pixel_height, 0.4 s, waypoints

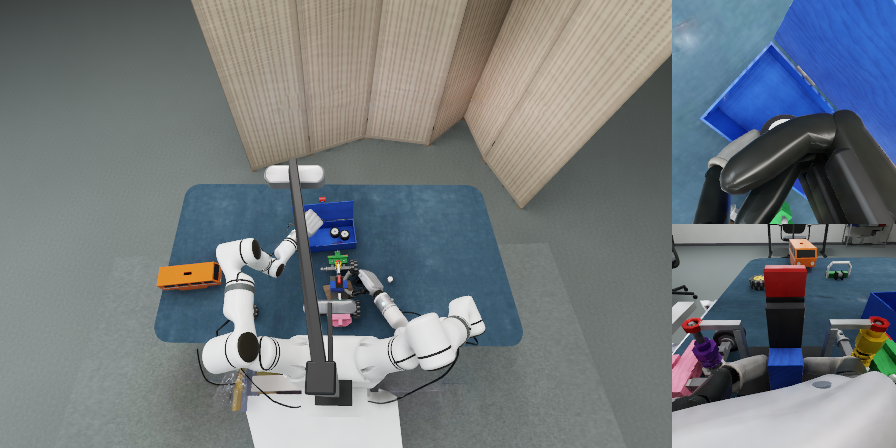R 24 1206 386, -93 35 -3, -3 1 100, 29, tips -1 93 125, -16 120 152, -14 79 81, -30 80 71, -46 83 61. L -118 1175 616, 0 98 19, 63 -15 76, 43, tips 1 86 129, 20 126 149, 18 80 81, 34 81 71, 54 79 71. Camera 1288, -1 88 48, 100 1 0

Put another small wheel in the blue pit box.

R346286080499500500471t500500501i500500500l500500500 L319227093507512511457t500500500i500500500r500500500l500500500
